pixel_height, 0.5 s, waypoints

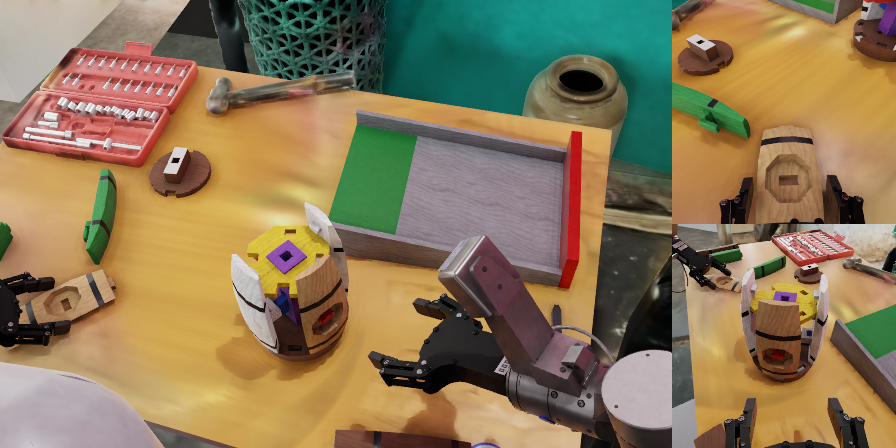R 21 601 333, -69 47 55, 63 1 78, 68. L -416 706 451, 75 50 44, 51 -1 -86, 69. Camera 725, -6 78 62, 100 8 0

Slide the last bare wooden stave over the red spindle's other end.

R404334124500500500501 L059303015500500500459
